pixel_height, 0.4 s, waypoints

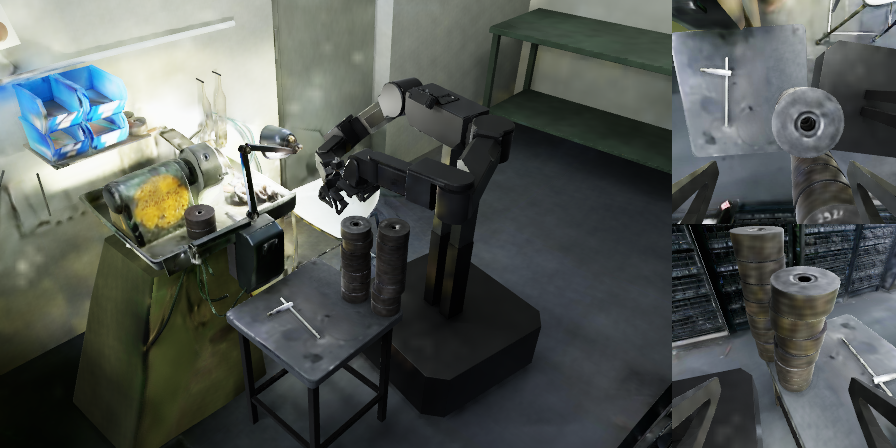R 33 1063 1687, 34 33 -88, -93 0 -36, 100. L 46 953 1496, -16 97 19, 75 -1 66, 100. Camera 1332, 0 56 83, 100 0 0

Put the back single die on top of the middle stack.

R346202269500500500500 L351203383500501500500
